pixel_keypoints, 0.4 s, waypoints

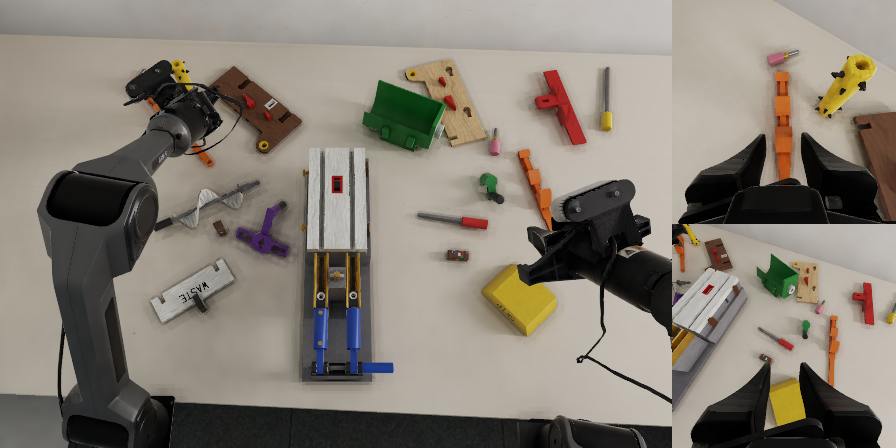R 269 9 666, -25 -29 92, 93 -34 14, 27. L -291 -190 937, -42 -15 89, 75 -61 25, 35. Camera 840, -1 -38 -93

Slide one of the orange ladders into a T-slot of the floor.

R779560500692520499727500500 L349339516351328514324356513
